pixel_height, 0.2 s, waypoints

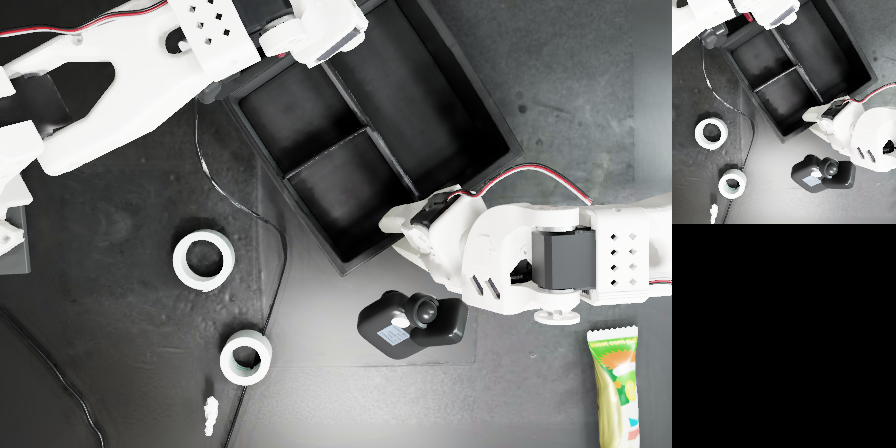R 55 473 -49, -46 89 -2, 51 25 -82, 10. L 23 485 99, 30 94 14, -55 5 83, 9. Camera 522, 3 99 -10, 100 -3 0

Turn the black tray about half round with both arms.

R402225043502497498490 L350037038498495500491
